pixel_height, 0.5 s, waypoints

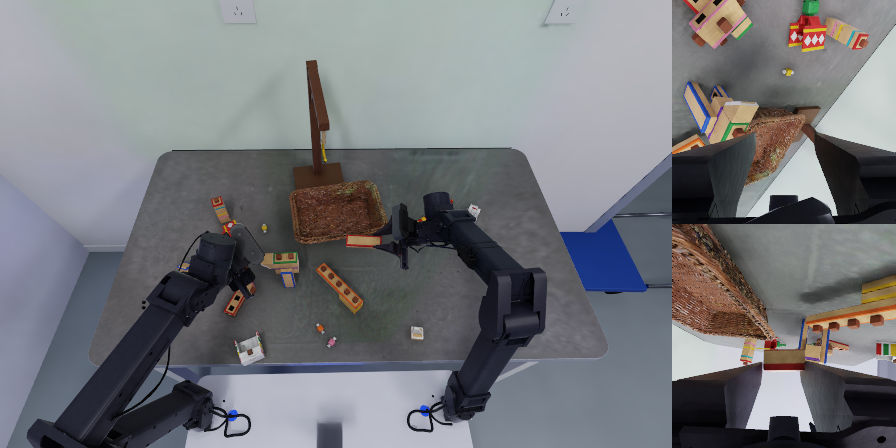R 115 808 485, -83 55 14, -5 17 -98, 31. L -224 729 396, 7 70 71, -53 -58 62, 46. Camera 955, 1 83 56, 100 -1 0

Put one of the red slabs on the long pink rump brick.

R331252187517459495469 L274267211501534463501
